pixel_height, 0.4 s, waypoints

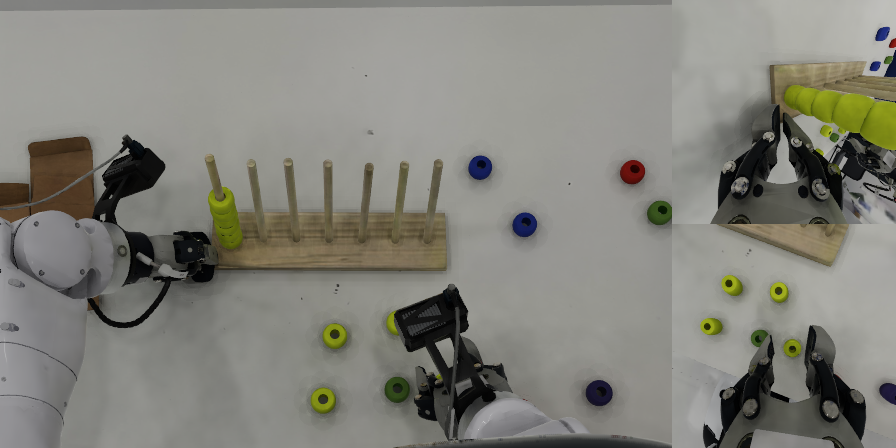R 115 1000 204, -23 81 54, 92 0 38, 41. L -147 1034 344, 62 74 26, 77 -64 -1, 0. Camera 1052, 0 94 35, 100 0 0

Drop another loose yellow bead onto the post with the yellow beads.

R447375043500500500501 L211256018
